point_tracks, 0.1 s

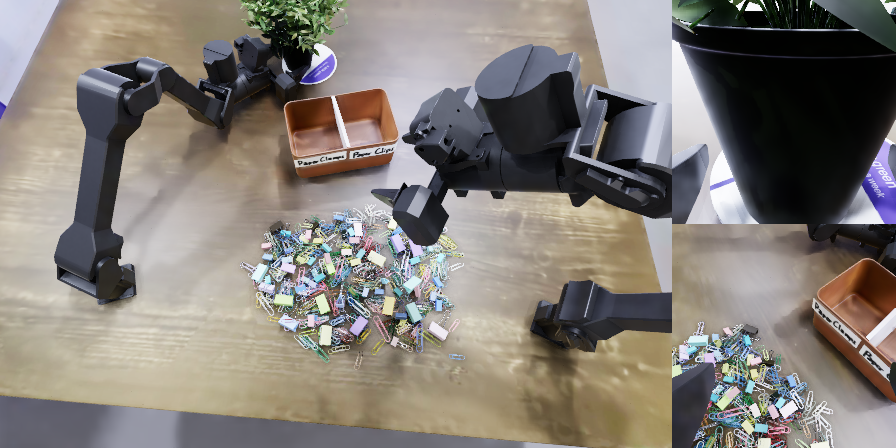R 76 -73 459, -66 -10 74, 48 -82 32, 86. L -103 -387 848, 74 -58 34, 67 69 -28, 86. Camera 678, 0 -37 -93
0: (489.1, 163.4, 0.370)
1: (377.7, 199.2, 0.442)
2: (413.5, 134.8, 0.476)
10: (249.3, 80.8, 0.808)
11: (306.3, 71.0, 0.833)
12: (277.6, 45.4, 0.863)

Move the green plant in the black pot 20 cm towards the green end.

10: (251.4, 79.3, 0.808)
11: (308.3, 69.6, 0.834)
12: (279.6, 44.0, 0.863)
